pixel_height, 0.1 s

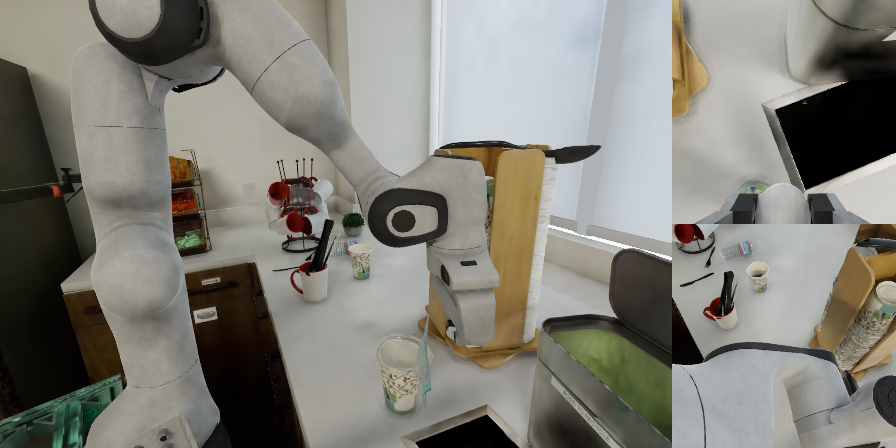R 181 331 478, 4 100 -3, -4 -3 -100, 27. Camera 519, -2 27 96, 100 6 0

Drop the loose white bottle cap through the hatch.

R469348177501496502496
